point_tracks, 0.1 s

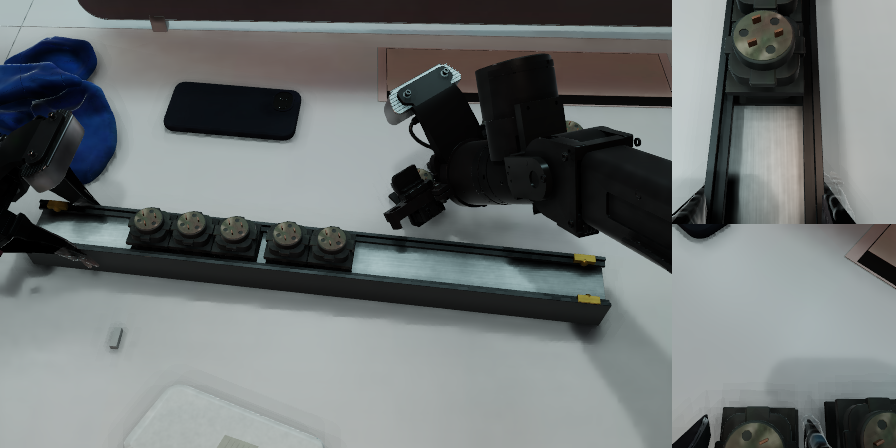R 85 -49 722, -43 -4 90, 80 -49 35, 47. L -252 2 682, 70 49 52, -12 80 -59, 54. Camera 593, 0 -58 -81
0: (489.8, 173.9, 0.614)
1: (392.8, 192.6, 0.710)
2: (441.6, 162.3, 0.734)
10: (-40.3, 159.3, 0.620)
11: (66.0, 256.5, 0.660)
12: (91.6, 196.5, 0.704)

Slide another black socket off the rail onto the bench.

0: (490.9, 172.4, 0.611)
1: (392.7, 192.0, 0.707)
2: (443.1, 160.7, 0.732)
10: (-40.2, 159.5, 0.620)
11: (73.5, 239.1, 0.673)
12: (84.8, 212.7, 0.692)
